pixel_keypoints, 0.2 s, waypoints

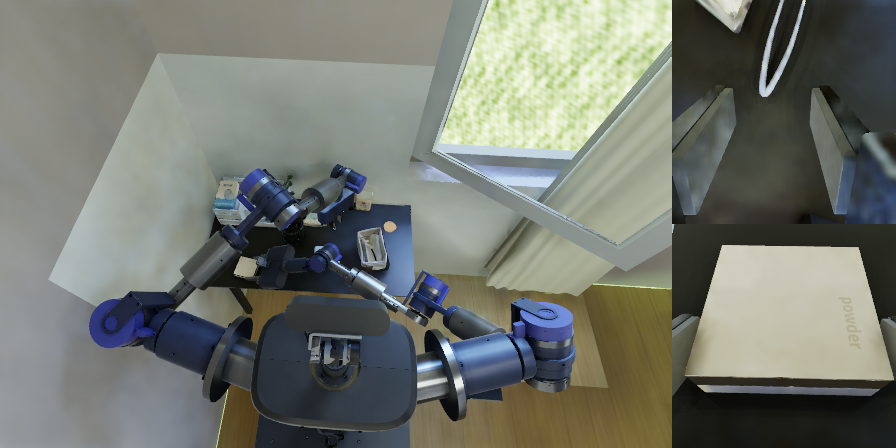R -307 165 1380, -80 12 59, 24 -84 49, 75. L -1 -8 1453, -1 50 87, 75 -57 33, 34. Camera 1301, 0 -50 -86

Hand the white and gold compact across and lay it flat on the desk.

R440564501414582504422551500 L500473501504493499495503502
